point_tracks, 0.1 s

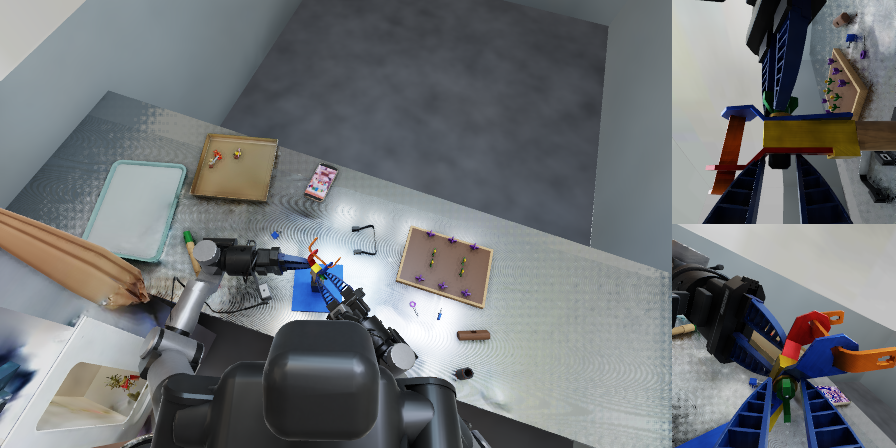R -34 150 1030, -64 -72 28, 72 -68 -13, 23. L -79 111 1050, 100 4 -1, -1 44 90, 25. Camera 1193, 2 -43 -90
0: (351.8, 312.0, 0.997)
1: (318.4, 283.2, 1.033)
2: (329.3, 273.0, 1.027)
10: (265.9, 261.3, 1.051)
11: (308.6, 265.8, 1.071)
12: (307.7, 260.3, 1.030)

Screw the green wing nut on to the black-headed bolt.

0: (354.4, 315.4, 0.993)
1: (321.1, 286.0, 1.030)
2: (331.7, 276.2, 1.025)
10: (261.9, 261.2, 1.051)
11: (304.6, 265.6, 1.070)
12: (303.6, 260.2, 1.030)
